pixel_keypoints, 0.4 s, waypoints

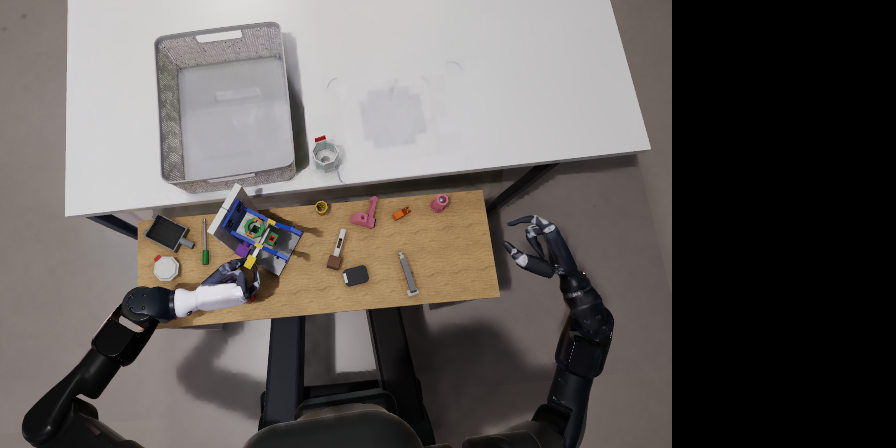R 318 19 892, -94 -20 -27, 24 -96 -13, 29, tips -55 89 160, -59 137 172, -48 91 112, -66 101 104, -85 106 97. L -177 83 997, 45 -76 47, 88 48 -6, 15, tips -5 98 162, -6 142 168, 13 109 112, 26 107 111, 47 108 113. Camera 1061, -1 -22 -97

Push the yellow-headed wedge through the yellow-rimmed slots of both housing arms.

R724534500668536500675494500t500500500i500500500m500500500 L383632503420563502411556501t500500500i500500500
